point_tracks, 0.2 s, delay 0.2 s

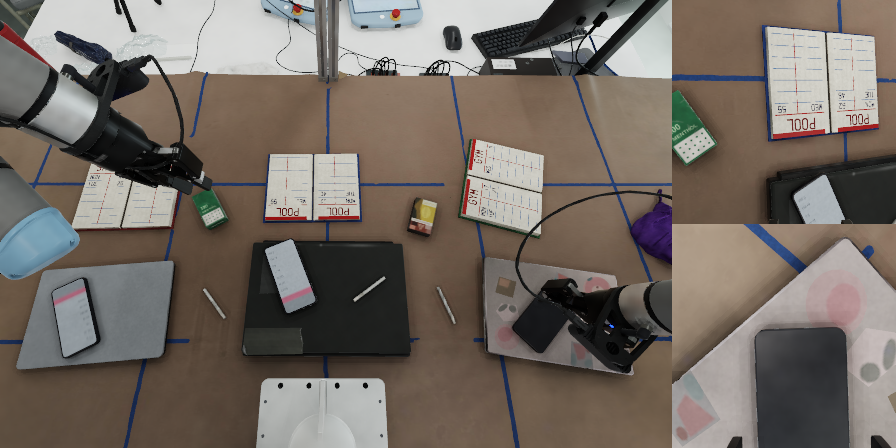R 475 193 601, -1 35 94, -67 -70 25, 87. L -243 -67 487, 39 31 87, 92 -9 -38, 44. Camera 691, 1 -35 -94
0: (609.9, 311.4, 0.489)
1: (580.5, 334.5, 0.588)
2: (537.1, 295.3, 0.615)
10: (123.5, 147.1, 0.383)
11: (209.6, 182.6, 0.475)
12: (182.8, 187.7, 0.499)

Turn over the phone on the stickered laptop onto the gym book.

0: (607.4, 311.5, 0.492)
1: (578.8, 334.2, 0.591)
2: (535.3, 295.8, 0.618)
10: (125.4, 147.4, 0.383)
11: (211.3, 182.5, 0.475)
12: (184.4, 187.7, 0.500)
